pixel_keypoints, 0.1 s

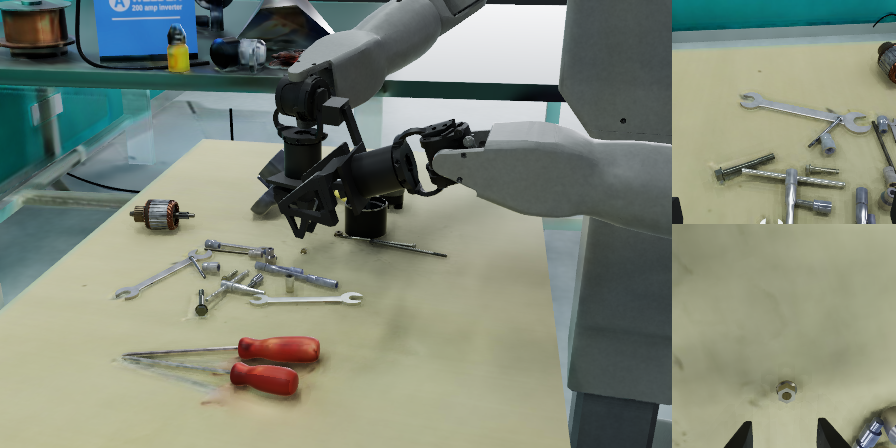R -50 6 1263, 0 92 38, -56 32 -77, 28. L -48 -41 1053, -89 21 40, 30 -39 87, 89. Camera 536, 0 -92 -39

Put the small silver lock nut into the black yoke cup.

R467405501478505503459521501
